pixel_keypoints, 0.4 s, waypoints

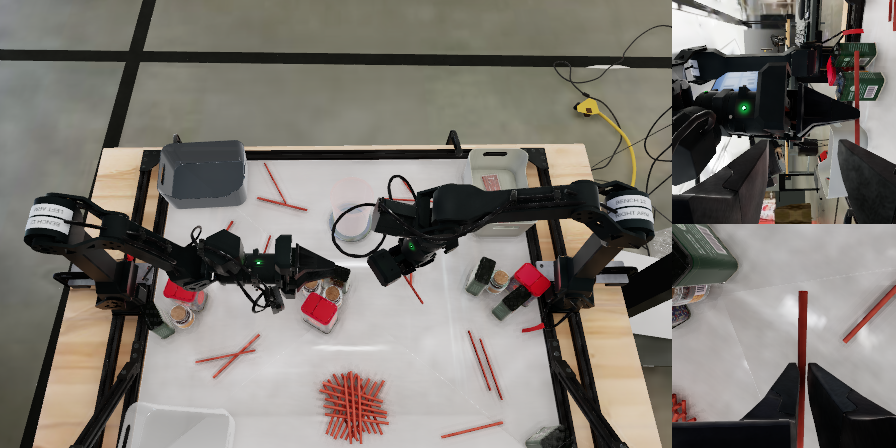R 131 86 982, -21 46 86, 83 -38 41, 4. L -15 81 907, 100 1 2, -2 43 90, 35. Camera 1049, -1 -42 -91

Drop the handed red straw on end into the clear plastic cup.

R595470454554514450561513449 L450546514514554511515539517
